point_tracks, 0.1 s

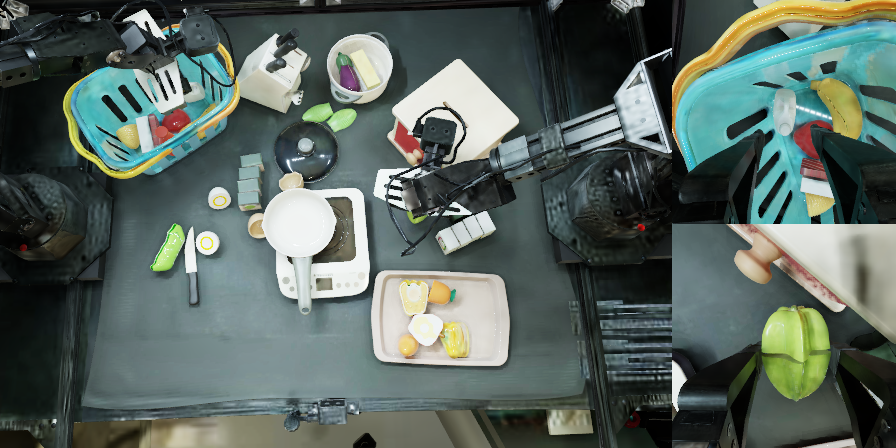R 141 -45 936, 9 -3 100, 97 21 -8, 46. L -261 -243 922, 17 -6 98, 38 92 -1, 36. Camera 935, 0 -26 -97
0: (425.0, 196.3, 0.816)
1: (400.4, 193.6, 0.938)
2: (439.1, 201.7, 0.933)
10: (142.4, 61.7, 0.804)
11: (185.9, 93.5, 0.922)
12: (173.1, 62.5, 0.922)

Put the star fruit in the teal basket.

0: (425.4, 184.4, 0.775)
1: (403.3, 192.9, 0.895)
2: (415.6, 193.7, 0.896)
10: (130.2, 48.2, 0.755)
11: (192.6, 72.9, 0.865)
12: (171.7, 45.0, 0.869)
